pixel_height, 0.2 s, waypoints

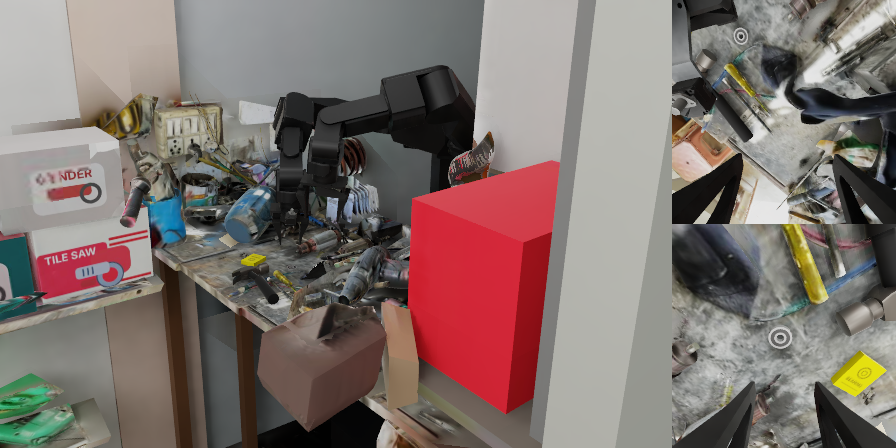R -118 662 1693, -3 100 -1, -100 -3 -6, 46. L -32 543 1548, -7 99 11, 99 8 -14, 71. Camera 740, 0 34 94, 100 0 0

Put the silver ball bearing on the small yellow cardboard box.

R291246064501500498499 L322215197500500500500
